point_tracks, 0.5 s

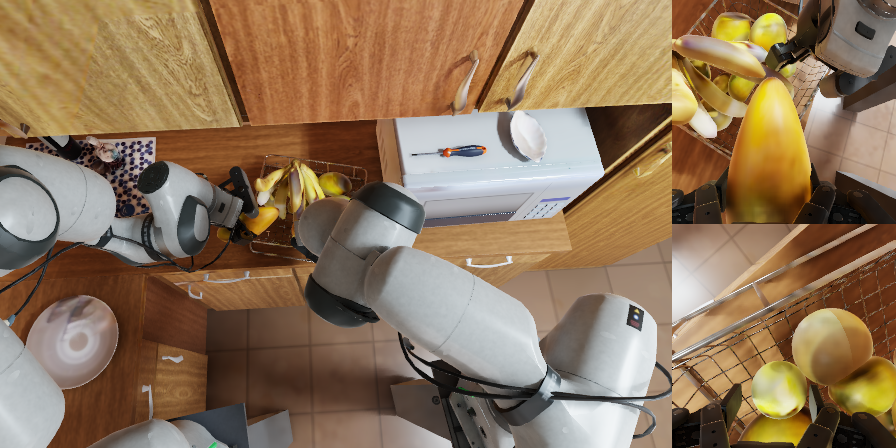R -28 12 1303, -7 1 100, -80 -60 -5, 66. L -221 1 1130, 32 25 91, 37 86 -36, 66. Camera 1306, 0 -34 -94
0: (328.6, 228.2, 1.184)
1: (338.1, 236.9, 1.306)
2: (314.5, 219.0, 1.301)
10: (222.4, 211.7, 1.021)
11: (253.8, 239.4, 1.115)
12: (243.7, 210.1, 1.146)

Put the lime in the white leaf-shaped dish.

0: (327.9, 227.9, 1.199)
1: (337.3, 236.6, 1.321)
2: (314.0, 219.0, 1.316)
10: (222.4, 211.7, 1.021)
11: (253.8, 239.2, 1.115)
12: (243.7, 210.3, 1.146)
